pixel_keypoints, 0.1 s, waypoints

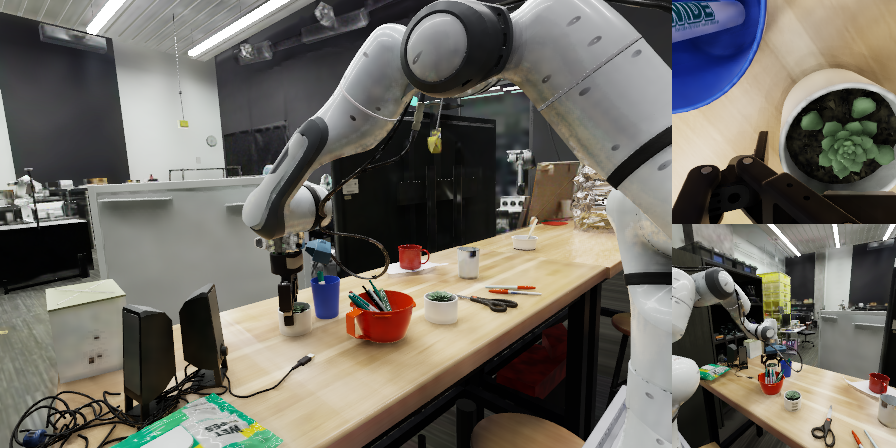R -105 223 807, 7 99 14, 1 14 -99, 87. Camera 351, -5 -99 -13

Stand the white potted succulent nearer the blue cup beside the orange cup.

R456564492462624495456653485
